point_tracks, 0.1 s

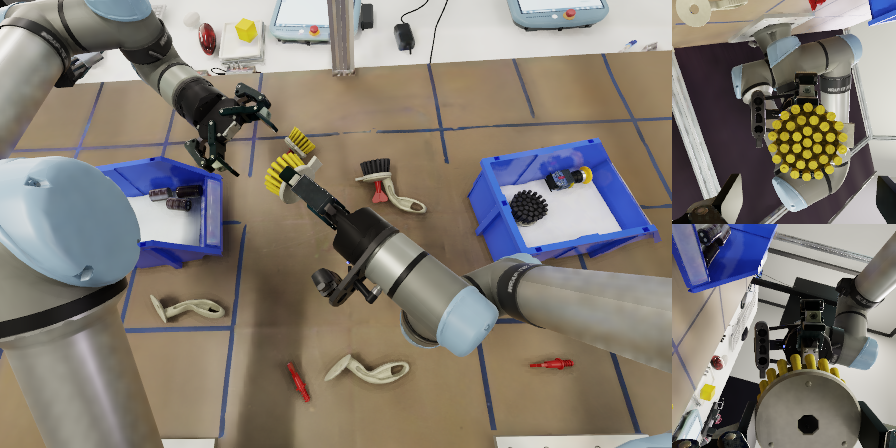R -61 -63 498, -71 -60 38, -28 -25 -93, 67. L -124 -112 513, 71 62 -33, 66 -75 1, 90. Camera 687, -6 -41 -91
0: (353.4, 230.3, 0.453)
1: (306.2, 192.2, 0.538)
2: (283.4, 170.9, 0.458)
10: (211.4, 113.1, 0.553)
11: (279.7, 126.1, 0.514)
12: (233.2, 178.6, 0.513)

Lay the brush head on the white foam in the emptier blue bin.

0: (349.3, 232.3, 0.451)
1: (296.2, 186.8, 0.512)
2: (284.7, 176.1, 0.468)
10: (211.3, 112.9, 0.552)
11: (279.6, 125.9, 0.513)
12: (233.1, 178.6, 0.512)
